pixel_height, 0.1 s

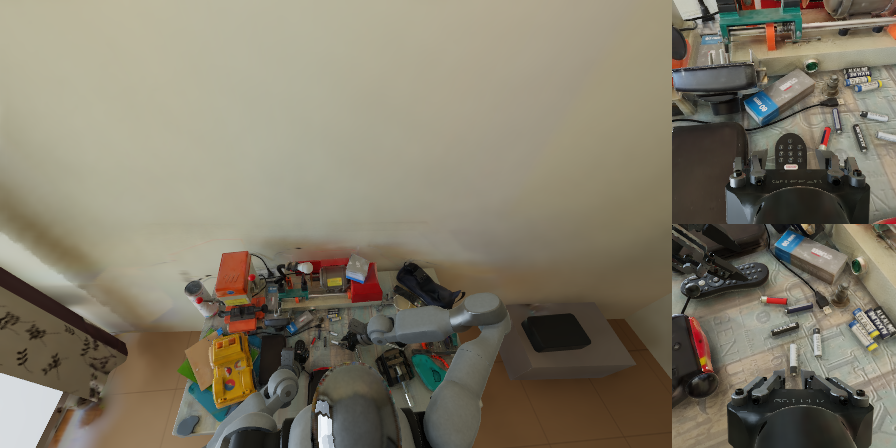R 4 1255 428, -48 87 15, 31 1 95, 19. L -176 1237 405, 3 75 66, 100 0 -5, 61. Camera 1286, -1 75 67, 100 1 0

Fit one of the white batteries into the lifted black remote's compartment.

R341343030500500500499 L299347048500500500499
